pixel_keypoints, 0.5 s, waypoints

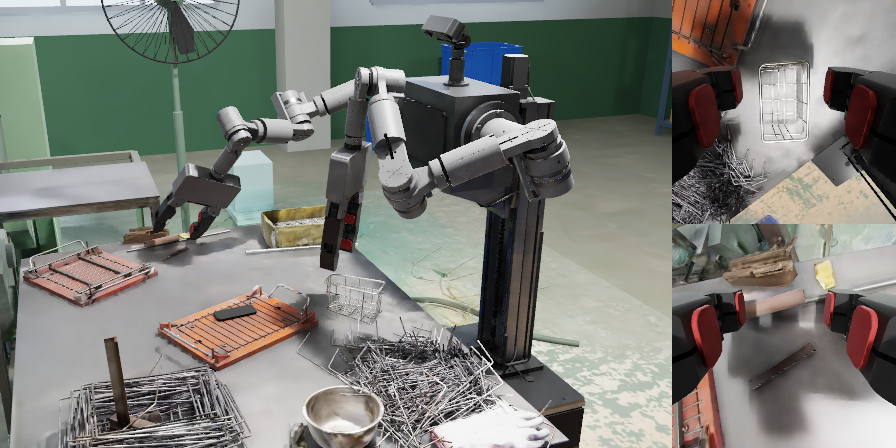R -507 16 2288, -54 55 63, 83 20 53, 106. L 5 79 1850, -12 91 39, 41 -31 86, 106. Camera 859, 0 -94 -34

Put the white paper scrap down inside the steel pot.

R356479500322505500359515500 L507481500511533500491558500
